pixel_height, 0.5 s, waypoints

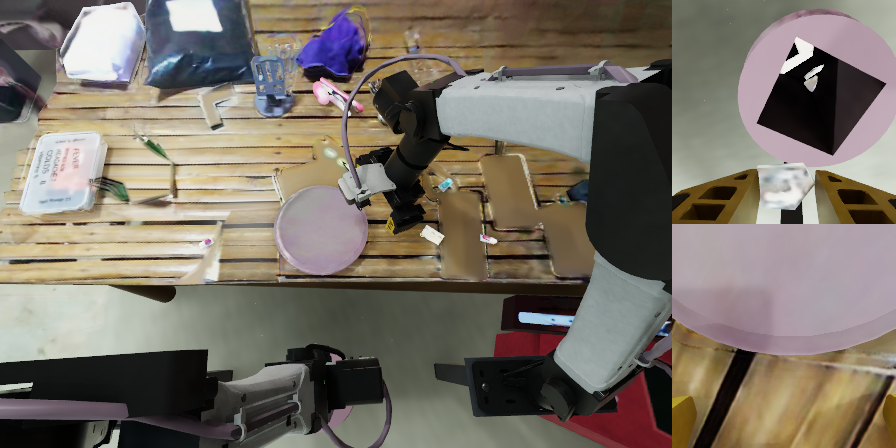R 82 552 265, -30 94 -16, -44 1 90, 93. L -34 658 -36, 1 100 1, 7 0 -100, 27. Camera 1037, 1 93 37, 100 -1 0

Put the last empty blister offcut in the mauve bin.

R378203486500500500501 L318390317499505504499
